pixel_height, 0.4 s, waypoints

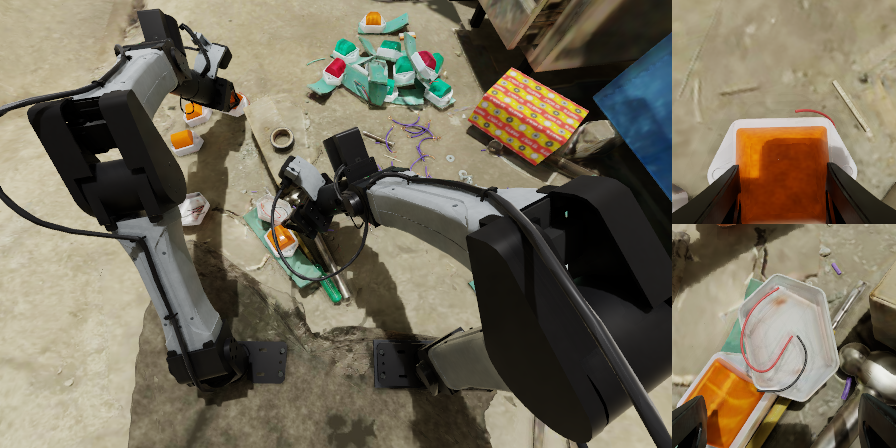R -81 496 227, -75 66 10, 33 23 92, 75. L -269 499 537, 20 79 57, 95 0 -32, 41. Camera 563, 1 93 37, 100 -1 0

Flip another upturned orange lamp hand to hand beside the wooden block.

R293211060502496463501 L232109035498500500459
